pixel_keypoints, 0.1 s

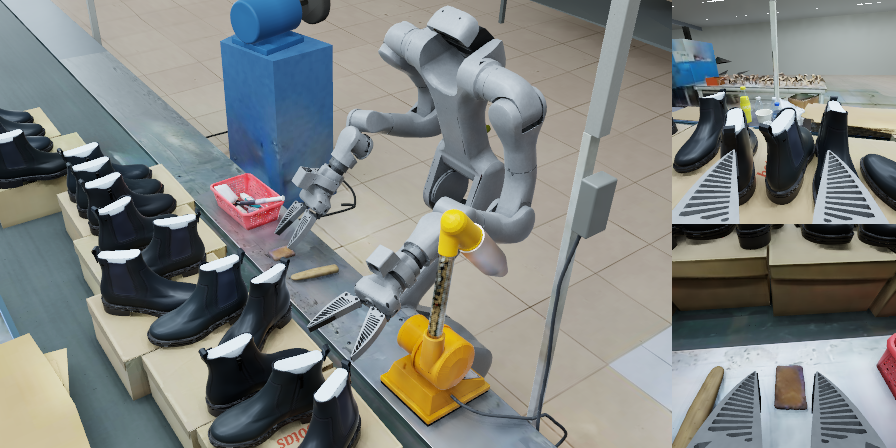R -143 39 2140, -58 80 14, -48 -49 73, 71. L -6 234 1508, -67 64 -39, -71 -38 59, 110. Camera 1312, 0 -83 -56

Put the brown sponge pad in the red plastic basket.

R475470500456531502445509499 L533616494472654493516700496
